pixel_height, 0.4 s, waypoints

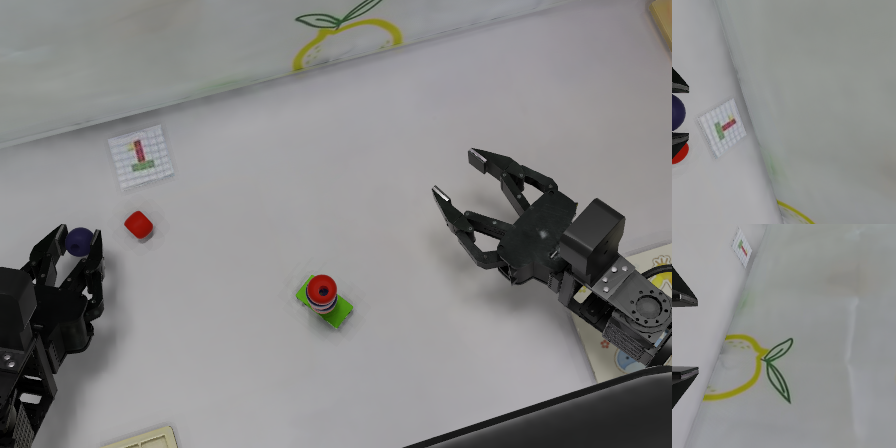R 123 804 202, -70 26 67, 69 0 72, 46. L -265 848 145, 14 51 85, 99 1 -17, 29. Camera 928, 0 98 19, 100 0 0

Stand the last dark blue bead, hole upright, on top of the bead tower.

R460180125500500500501 L195269162459493505471
